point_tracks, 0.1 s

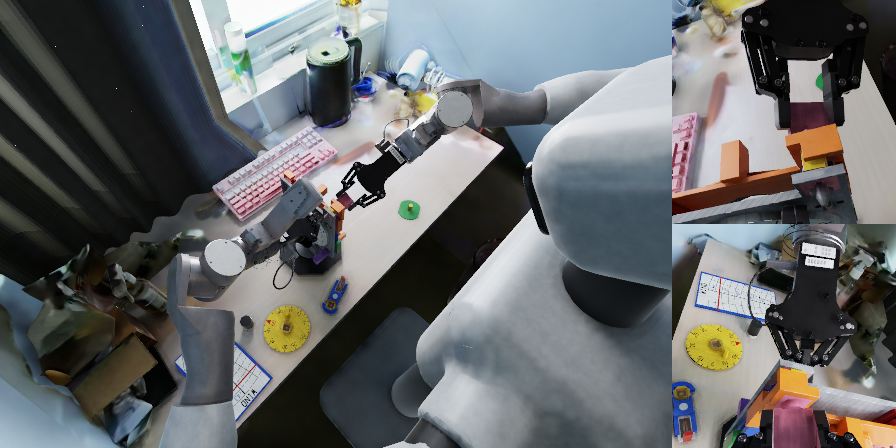R 22 -50 691, -76 65 11, -65 -76 1, 28. L -40 -12 704, 55 -28 79, 62 77 -16, 0. Camera 798, 0 -52 -85
0: (393.0, 159.8, 0.678)
1: (354.7, 208.3, 0.691)
2: (339.4, 190.4, 0.691)
10: (276.6, 236.1, 0.610)
11: (319.6, 221.7, 0.703)
12: (313.6, 214.3, 0.706)

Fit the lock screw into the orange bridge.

0: (388.7, 155.3, 0.679)
1: (349.3, 201.6, 0.691)
2: (342.5, 194.7, 0.694)
10: (276.7, 236.3, 0.610)
11: (319.6, 221.7, 0.703)
12: (313.6, 214.3, 0.706)
